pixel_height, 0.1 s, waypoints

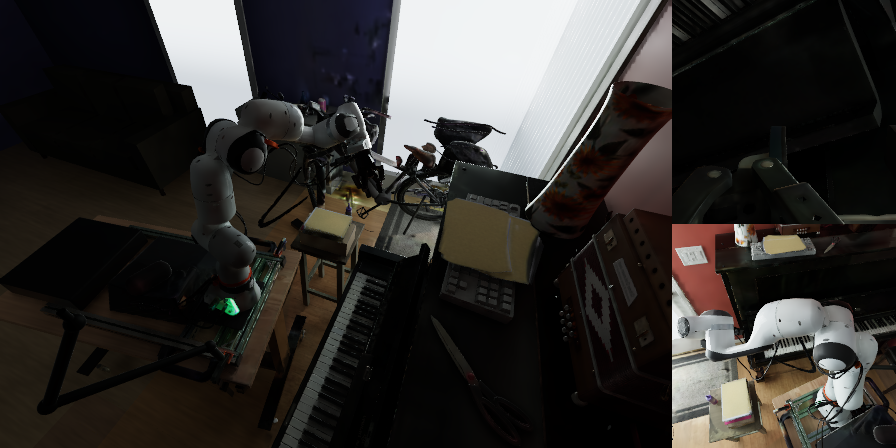R 151 730 920, 32 79 -52, 84 1 54, 55. Camera 1102, 0 70 71, 100 0 0

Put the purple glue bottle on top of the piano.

R370193326502506500501
